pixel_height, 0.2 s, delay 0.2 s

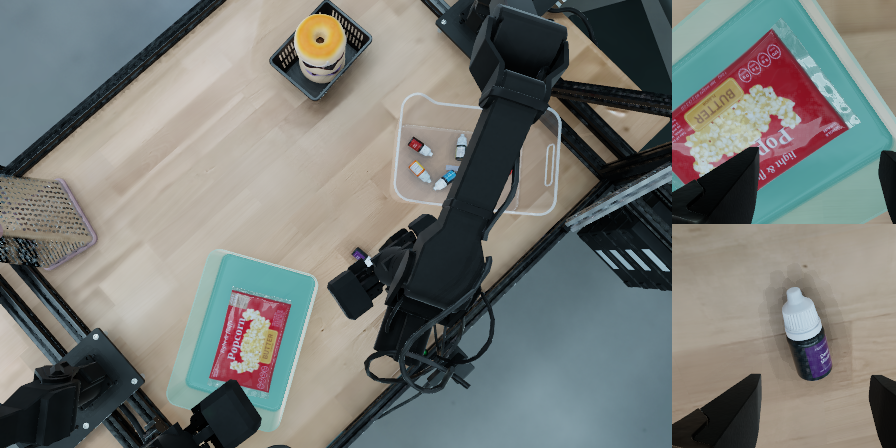R 63 637 -4, -25 96 9, -81 -16 -57, 37. L -166 526 -216, 9 100 -2, -80 6 -60, 41. Camera 699, 1 100 8, 100 -1 0

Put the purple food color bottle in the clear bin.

R367257036500498500495 L205425173500500500501
